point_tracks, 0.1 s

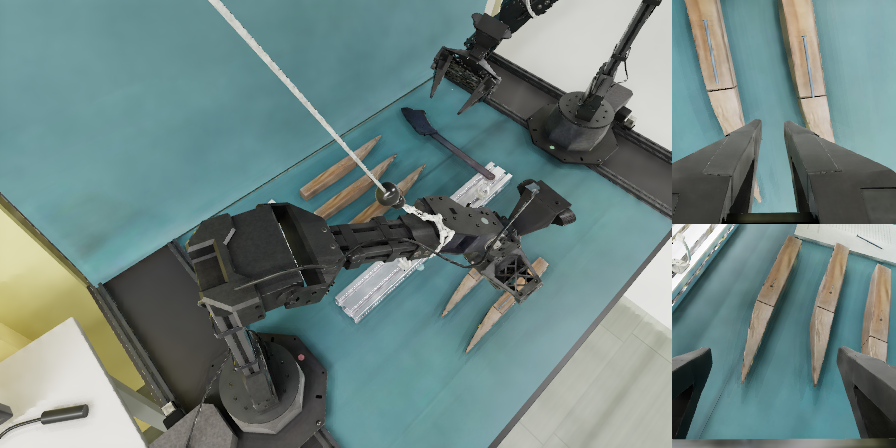R 245 -270 959, -55 82 -18, -84 -54 11, 65. L 273 78 742, 39 35 85, 53 66 -53, 11. Camera 792, 0 -56 -83
0: (474.3, 60.1, 0.980)
1: (464.2, 110.9, 0.955)
2: (430.9, 91.4, 0.964)
10: (489.7, 248.3, 0.640)
11: (503.2, 276.6, 0.734)
12: (489.9, 263.6, 0.750)

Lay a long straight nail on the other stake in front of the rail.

0: (474.3, 60.1, 0.980)
1: (464.3, 111.0, 0.954)
2: (430.7, 91.3, 0.964)
10: (467.2, 245.0, 0.628)
11: (495.1, 265.3, 0.717)
12: (482.4, 251.8, 0.733)
